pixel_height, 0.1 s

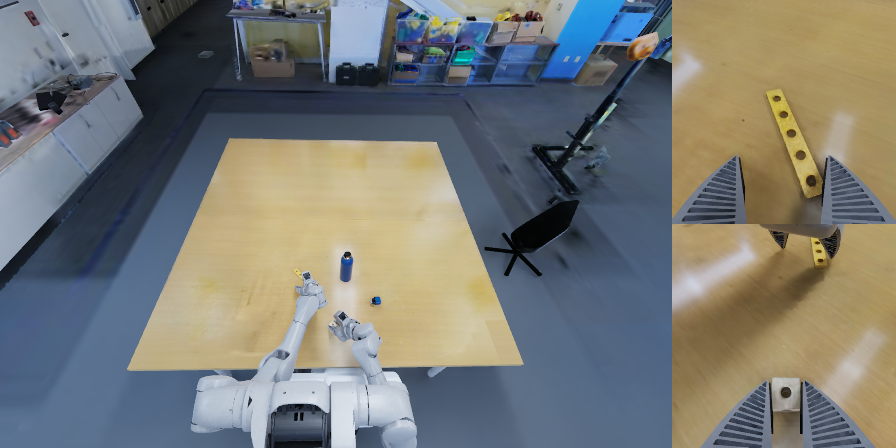R 18 1366 491, -41 82 41, 71 0 70, 31. L -141 1376 715, -26 78 57, 91 0 42, 86. Camera 1401, 2 77 64, 100 -2 0

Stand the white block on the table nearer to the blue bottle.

R335317054499500500487 L305284025500500500499
